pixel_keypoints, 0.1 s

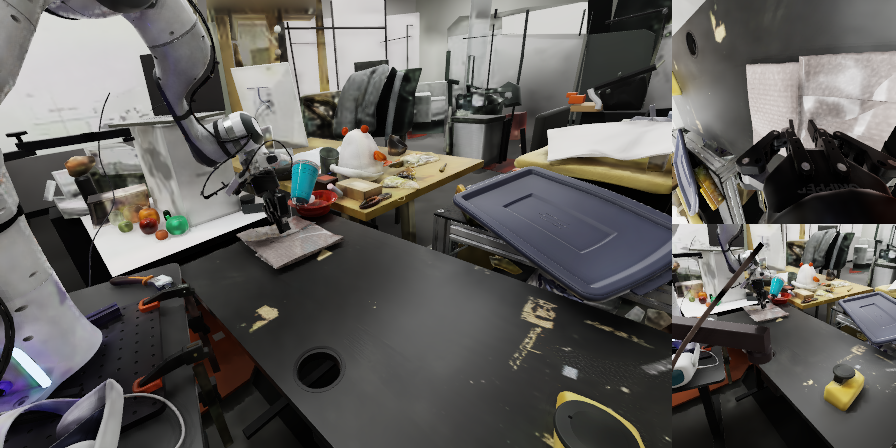R -152 12 905, 38 93 1, -49 20 85, 30. Camera 421, -9 -90 -42

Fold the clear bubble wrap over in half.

R428433501447488491438494519
